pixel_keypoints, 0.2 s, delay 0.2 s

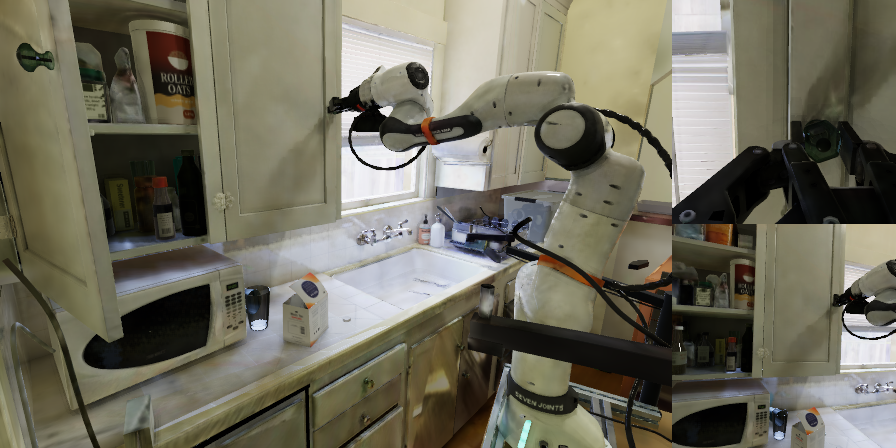R -4 -365 1123, -59 -2 80, -80 14 -59, 30. Camera 632, 0 -97 -24

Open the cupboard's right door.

R535310421514328426508327443
